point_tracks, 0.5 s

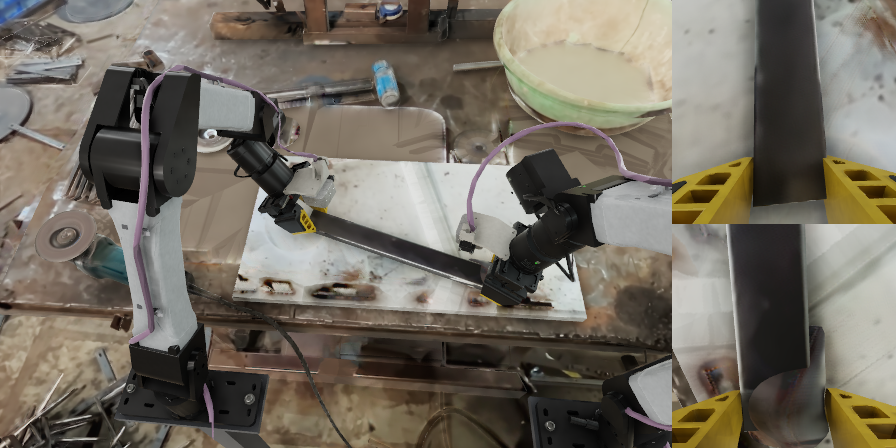R 247 80 739, -23 43 87, 43 -76 48, 48. L -36 -9 832, 61 64 47, -42 76 -50, 38. Camera 703, -7 -57 -82
0: (541.1, 245.8, 0.634)
1: (488.2, 293.4, 0.723)
2: (499.9, 258.0, 0.756)
10: (269.2, 171.5, 0.776)
11: (307.9, 231.3, 0.818)
12: (322.4, 206.5, 0.847)

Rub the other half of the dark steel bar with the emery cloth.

0: (496.7, 235.6, 0.655)
1: (454.4, 273.5, 0.752)
2: (458.7, 261.3, 0.765)
10: (269.0, 171.5, 0.776)
11: (312.6, 223.0, 0.827)
12: (317.6, 214.5, 0.837)
